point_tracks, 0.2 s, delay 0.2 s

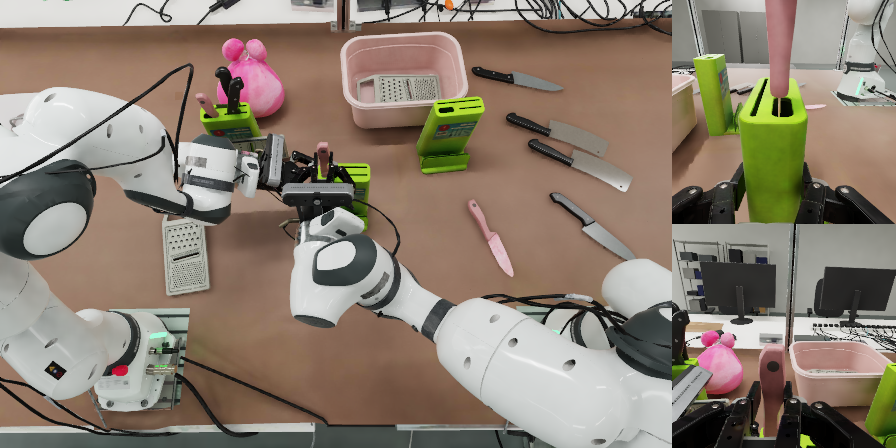R -24 -135 838, 2 -83 55, 100 0 -4, 24. L -23 -96 983, 94 12 31, -2 95 -32, 49. Camera 1035, -1 -32 -95
0: (322.0, 205.9, 0.771)
1: (314.0, 159.7, 0.838)
2: (334.9, 159.5, 0.837)
10: (278.5, 177.1, 0.946)
11: (326.3, 197.8, 0.972)
12: (327.1, 172.2, 0.994)

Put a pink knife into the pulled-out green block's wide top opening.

0: (323.9, 209.1, 0.786)
1: (321.3, 163.5, 0.853)
2: (330.9, 163.4, 0.852)
10: (278.6, 177.1, 0.946)
11: (326.6, 190.2, 0.979)
12: (326.9, 179.4, 0.988)
